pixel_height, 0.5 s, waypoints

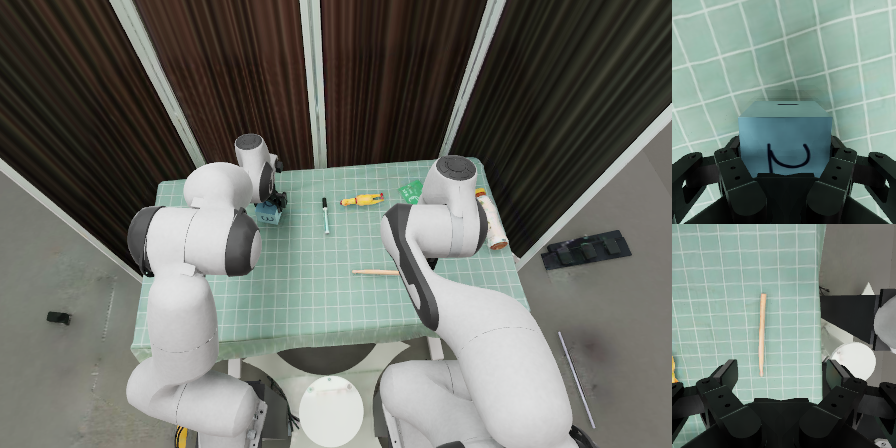R 201 885 419, -1 100 -2, 1 -2 -100, 85. L -235 1117 688, 0 100 0, 98 0 -21, 66. Camera 1178, -1 87 49, 100 1 0

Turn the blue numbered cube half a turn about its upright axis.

L270207062500360500460
